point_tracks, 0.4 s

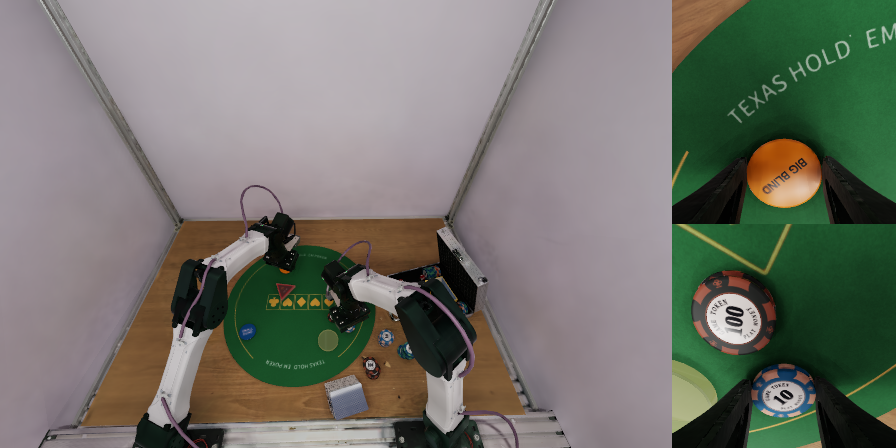R 38 305 816, -1 70 72, 87 -35 35, 39. L -179 147 962, 8 48 87, 94 26 -23, 47. Camera 817, 1 -69 -72
0: (350.2, 305.0, 0.730)
1: (340.0, 328.6, 0.806)
2: (356.4, 319.3, 0.826)
10: (277.2, 251.9, 0.857)
11: (294.8, 267.7, 0.954)
12: (278.1, 262.2, 0.970)

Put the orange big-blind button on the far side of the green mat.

0: (350.2, 305.0, 0.730)
1: (340.5, 328.4, 0.806)
2: (356.0, 319.5, 0.826)
10: (276.3, 252.3, 0.856)
11: (292.9, 268.9, 0.952)
12: (277.1, 263.6, 0.966)
